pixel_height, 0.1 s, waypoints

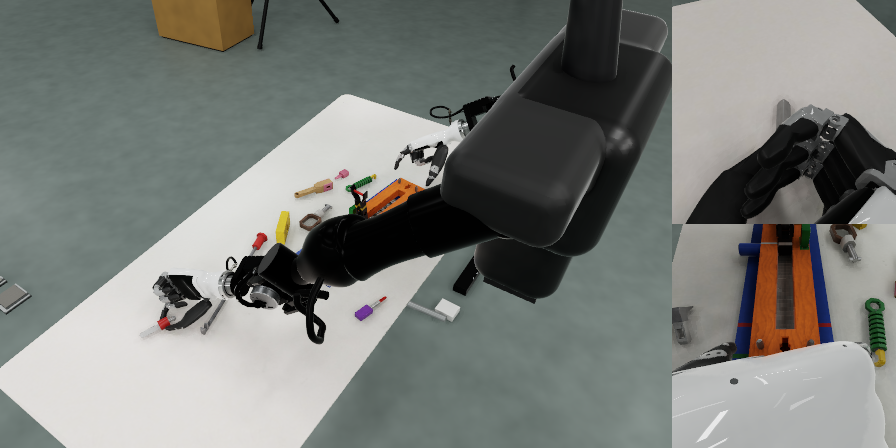R 193 783 1102, -50 65 -57, -75 0 66, 87, tips -35 88 226, -23 191 198, -40 120 158, -60 125 150, -80 130 142. L -341 832 671, -59 70 -40, -56 0 83, 18, tips 36 127 221, 32 163 207, 41 123 159, 61 128 151, 82 134 144. Camera 841, 0 65 76, 100 0 0

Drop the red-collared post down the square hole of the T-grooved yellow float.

R413177057500500500506t500501500i500499501 L164324010500500500482
